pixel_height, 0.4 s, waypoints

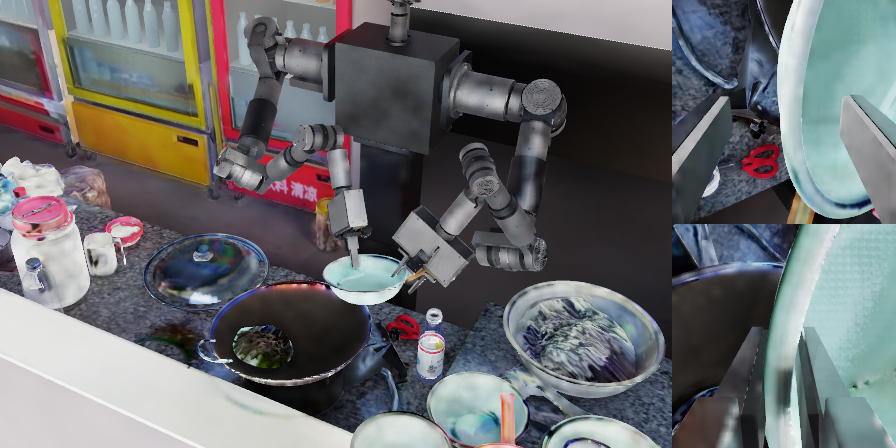R 42 1067 1402, 15 74 -65, 27 -67 -69, 9. L 148 1024 1283, -45 88 12, -71 -44 55, 41. Camera 1381, 0 56 83, 100 0 0

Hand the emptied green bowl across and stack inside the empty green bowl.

R359258330499499500491 L405280357500500500499
